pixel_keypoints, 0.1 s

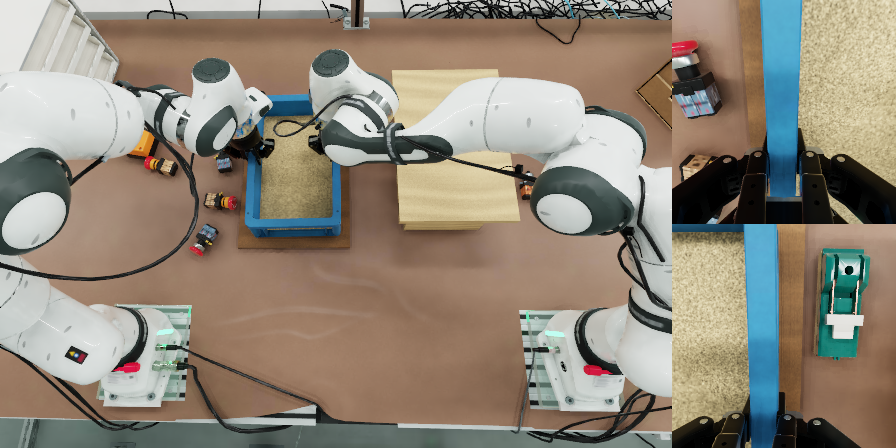R 0 -179 1067, 2 32 95, 100 0 -2, 22. L -218 -170 1075, 2 34 94, 100 -2 -1, 22. Camera 1036, -2 -31 -95

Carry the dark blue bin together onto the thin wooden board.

R497373514493406512503406513 L407373510422408510412408510
